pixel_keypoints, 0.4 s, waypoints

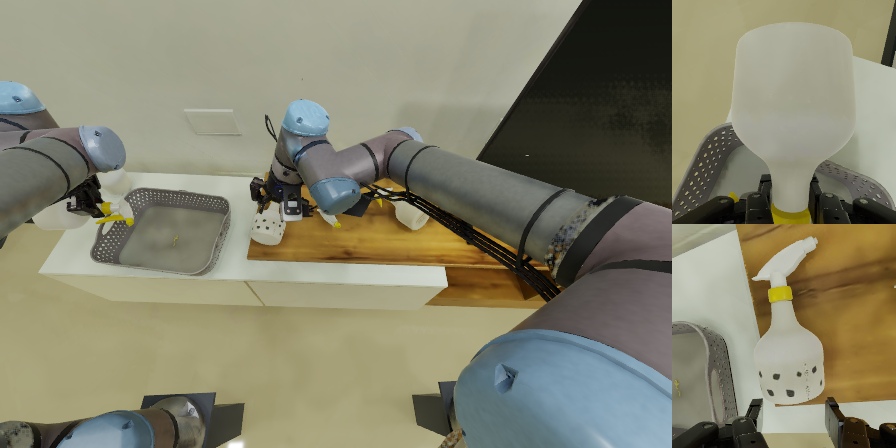R -163 -27 693, -38 50 78, 90 40 18, 52. L -621 -41 699, -20 56 80, -26 -82 51, 31. Camera 1177, 2 -53 -85

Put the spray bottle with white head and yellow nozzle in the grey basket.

R513423566485450566504469561 L279424526298472504304482526
